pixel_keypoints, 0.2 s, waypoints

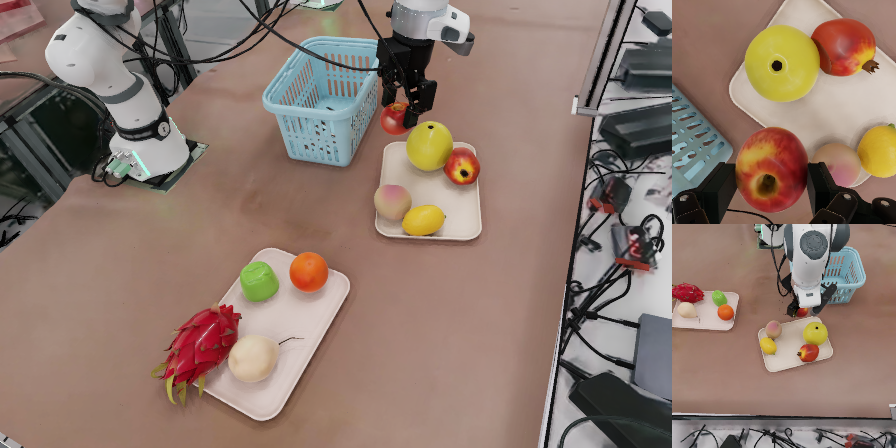R 127 -224 895, -5 63 78, 51 69 -52, 60. Camera 732, -11 -65 -75

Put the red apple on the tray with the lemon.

R596306511576375495590389521
